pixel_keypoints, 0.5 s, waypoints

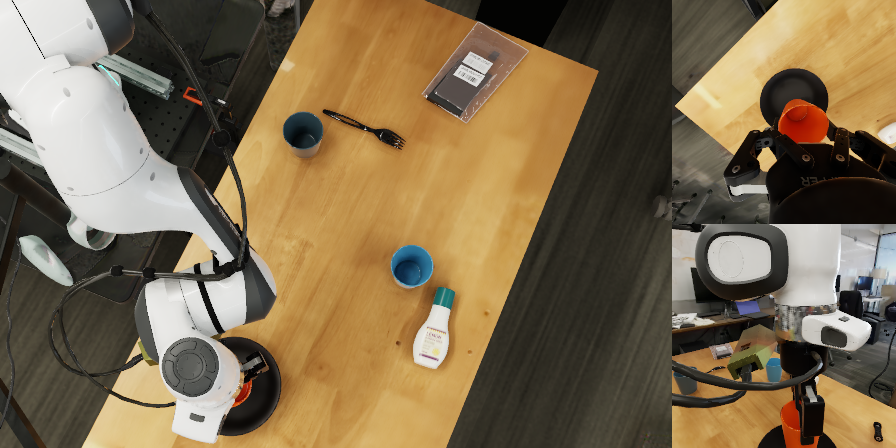R -174 264 1245, 0 27 96, 87 -47 13, 76. Camera 1420, 0 -25 -97

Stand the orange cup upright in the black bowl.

R384737515380754516409730512
